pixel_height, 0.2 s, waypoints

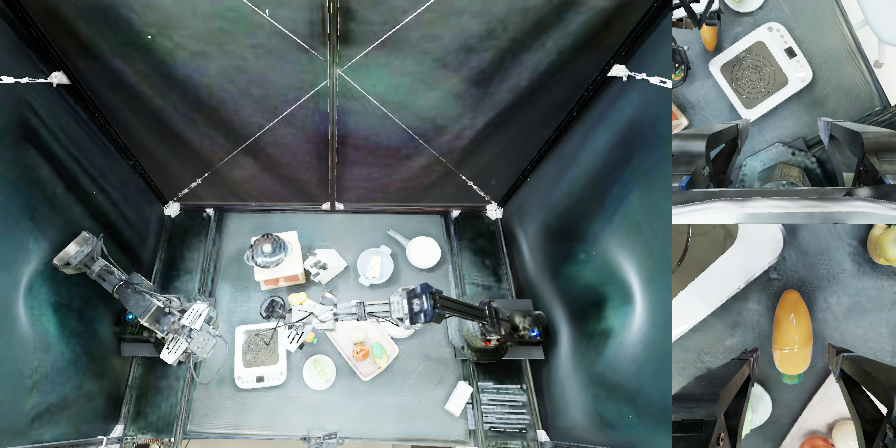R -95 1208 219, -1 100 -1, 49 1 87, 53. L -329 1024 159, 33 93 -17, -47 0 -88, 63. Camera 1249, 0 90 44, 100 0 0

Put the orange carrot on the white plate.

R306335030499499498501 L208344225
